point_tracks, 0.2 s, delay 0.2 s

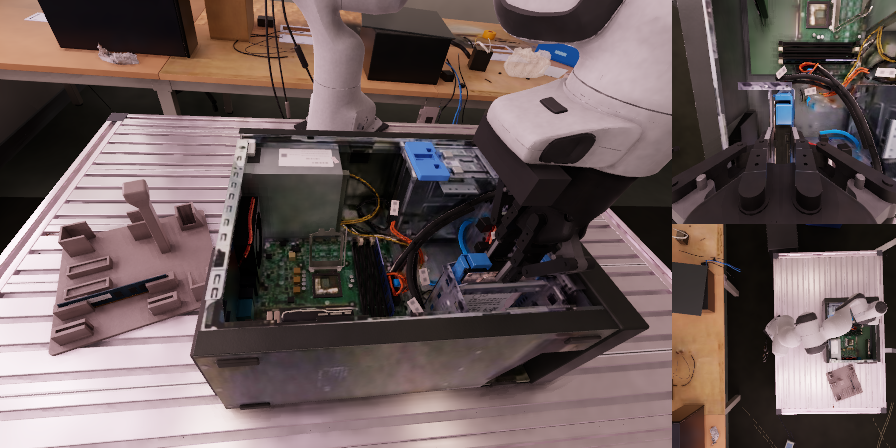R 197 43 366, -8 69 72, -10 -72 68, 21. Camera 445, 9 -68 -72
0: (568.7, 179.4, 0.280)
1: (513.6, 275.4, 0.352)
2: (497.2, 247.3, 0.380)

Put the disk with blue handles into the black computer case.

0: (568.8, 179.3, 0.280)
1: (517.6, 282.2, 0.346)
2: (494.0, 241.7, 0.386)
